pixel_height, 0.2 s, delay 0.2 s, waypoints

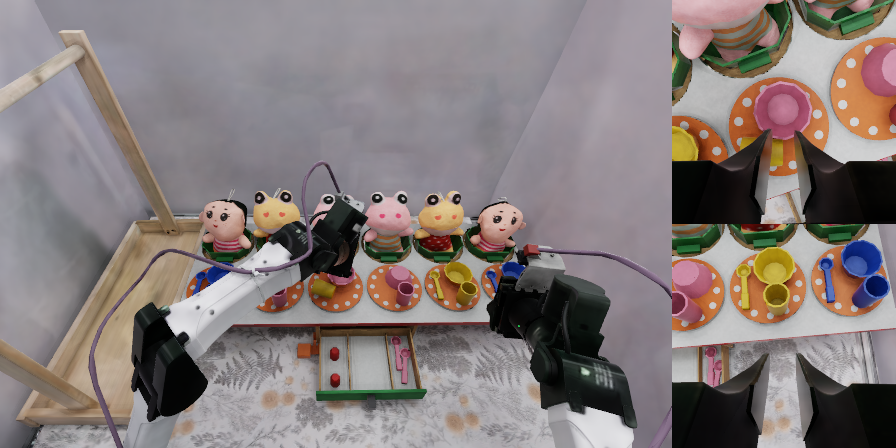R 327 554 335, 6 50 86, 100 0 -7, 22. L 24 604 470, 22 71 66, 95 0 -32, 21. Camera 810, 2 71 70, 100 -3 0

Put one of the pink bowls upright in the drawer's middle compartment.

R500306257500501500499 L340263210500499500541
